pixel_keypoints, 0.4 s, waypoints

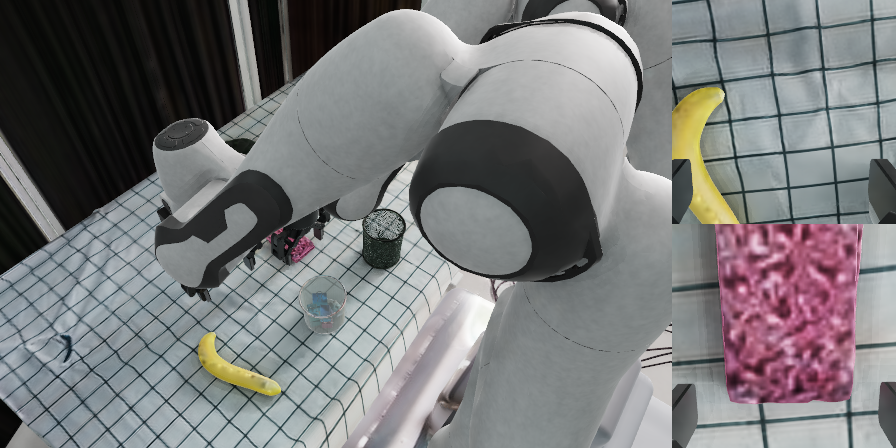R -70 52 1069, 1 64 77, 69 -56 46, 85. L -188 98 866, 1 64 77, 72 -54 44, 85. Camera 880, -1 -64 -77

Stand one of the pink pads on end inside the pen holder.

R465481500452557501484516498 L379520500416559499369610501
